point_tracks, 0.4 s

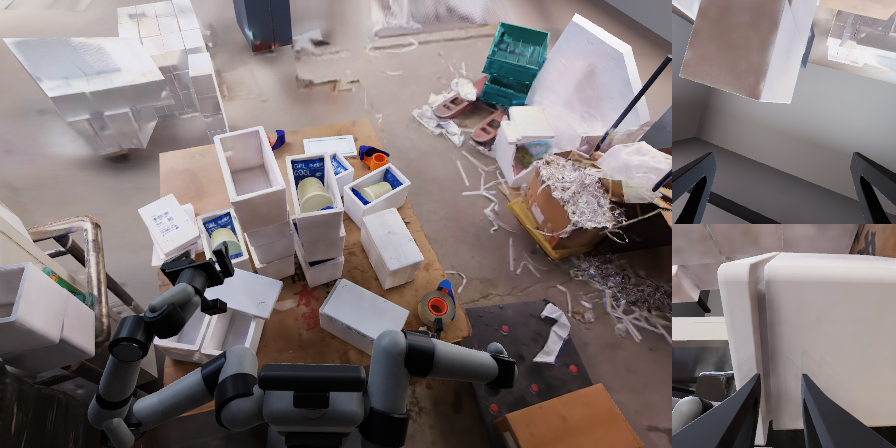R 223 364 1256, -87 -43 25, -6 58 81, 26. L -289 60 845, -2 -57 82, -96 24 14, 89. Camera 1382, 2 -57 -82
0: (437.5, 352.7, 1.227)
1: (404.9, 331.8, 1.237)
2: (402.1, 336.6, 1.275)
10: (190.1, 289.2, 0.746)
11: (183.6, 256.6, 0.853)
12: (228.5, 245.1, 0.837)

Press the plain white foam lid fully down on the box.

0: (433.5, 350.5, 1.230)
1: (401.1, 329.5, 1.239)
2: (398.4, 334.3, 1.277)
10: (190.1, 289.2, 0.746)
11: (183.7, 256.6, 0.853)
12: (228.4, 245.1, 0.837)
